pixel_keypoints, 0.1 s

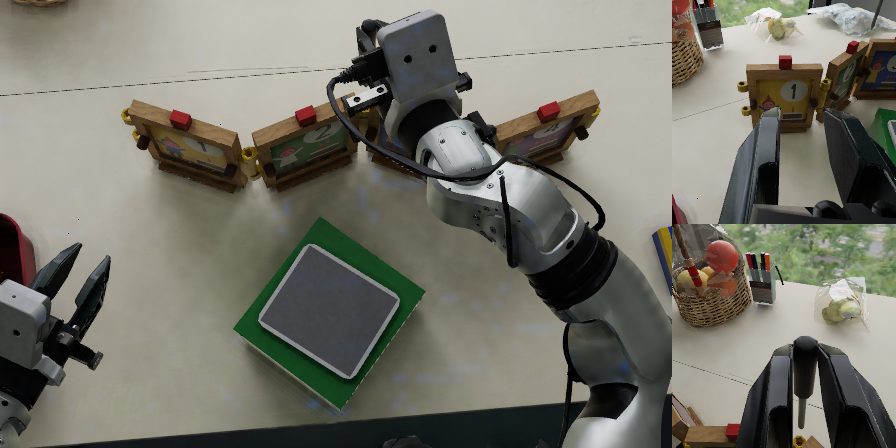R 31 -161 759, -39 -77 50, 91 -39 11, 13. L -213 32 768, 39 -80 45, 92 38 -12, 25. Camera 946, 0 -28 -96

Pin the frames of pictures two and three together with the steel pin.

R598373511524230511546217509 L177739500278573500229540500
